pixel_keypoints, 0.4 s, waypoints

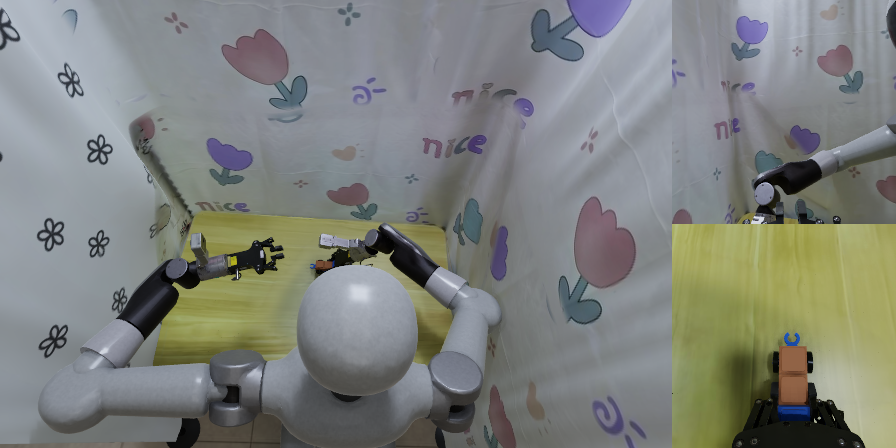R -19 149 1317, -62 36 70, 7 -86 51, 30. L -151 75 959, 97 -22 -1, 19 85 -50, 15. Camera 1265, 1 -51 -86

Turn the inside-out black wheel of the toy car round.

R516550508494571510495556506 L399558500444553498442532502
